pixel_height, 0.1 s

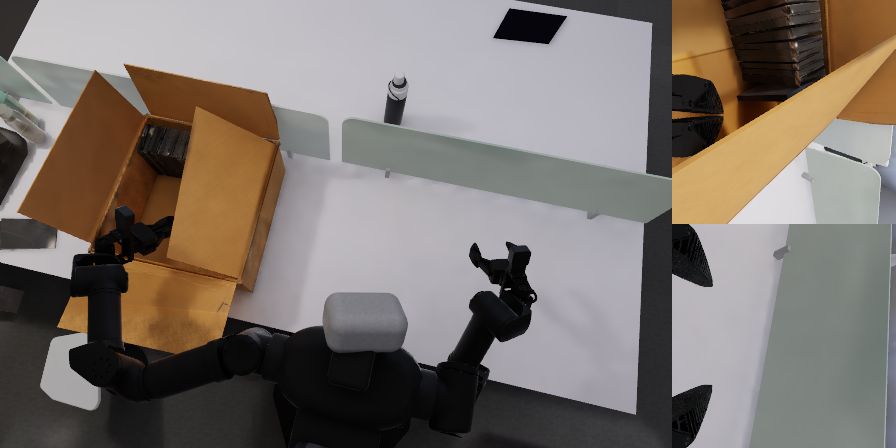R 436 1387 375, -5 60 80, 100 3 3, 92. L -504 1345 436, 59 57 57, 76 -17 -63, 0. Camera 1624, -2 95 30, 100 3 0

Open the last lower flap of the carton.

L186220325511501496500
